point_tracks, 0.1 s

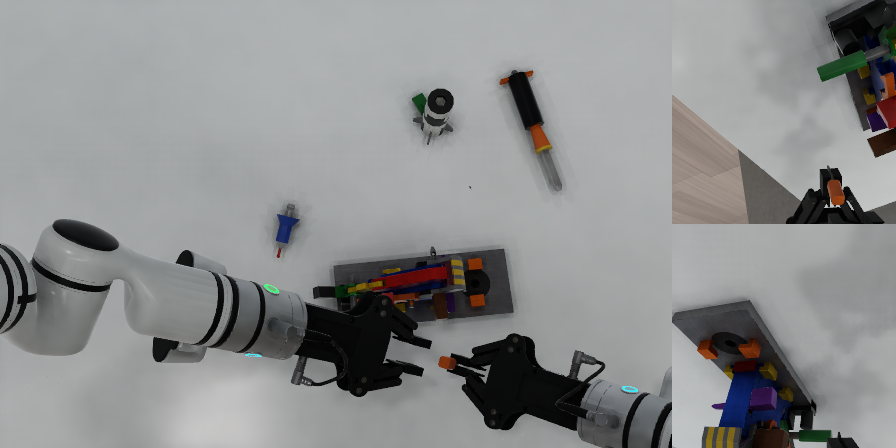R 123 140 834, -73 -17 66, -28 96 -6, 3. L 69 120 777, 79 26 55, 28 -96 5, 19. Camera 929, 0 -24 -97
0: (571.7, 403.5, 0.755)
1: (463.5, 354.1, 0.835)
2: (457.1, 376.9, 0.833)
10: (305.5, 329.4, 0.710)
11: (417.3, 333.9, 0.778)
12: (405.5, 374.9, 0.776)

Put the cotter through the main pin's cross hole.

0: (571.8, 403.4, 0.755)
1: (463.1, 355.7, 0.835)
2: (457.6, 375.3, 0.833)
10: (327.3, 334.5, 0.737)
11: (433.7, 338.7, 0.804)
12: (422.6, 378.1, 0.802)
